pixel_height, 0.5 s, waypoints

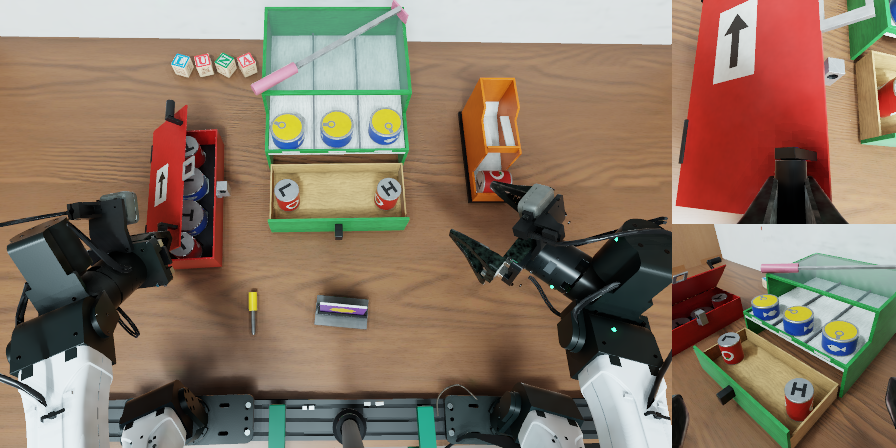R 207 550 204, -72 21 66, 67 -1 74, 94. L -245 631 187, 18 72 68, 95 -29 6, 14. Camera 785, 2 95 32, 100 -3 0

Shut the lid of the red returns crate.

R479212236500500500501 L197245105497495528486
